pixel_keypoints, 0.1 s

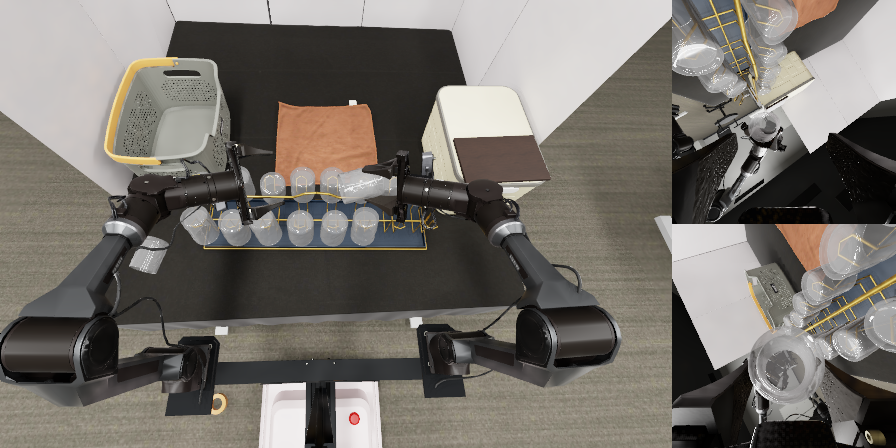R 75 -87 654, -88 -20 43, 12 78 61, 66. L -131 -94 626, 85 -22 47, -16 -97 -16, 97. Camera 850, 4 -40 -92

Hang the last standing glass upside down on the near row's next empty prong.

R593454500536422505540463502 L363448509414388518429473514
